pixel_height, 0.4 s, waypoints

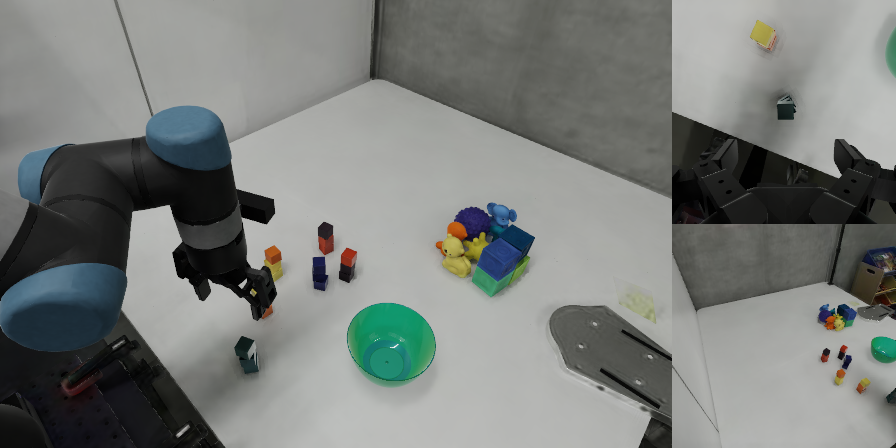R -150 508 369, -1 100 0, 93 1 -36, 85. Camera 707, 1 68 73, 100 -1 0

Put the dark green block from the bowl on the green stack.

done
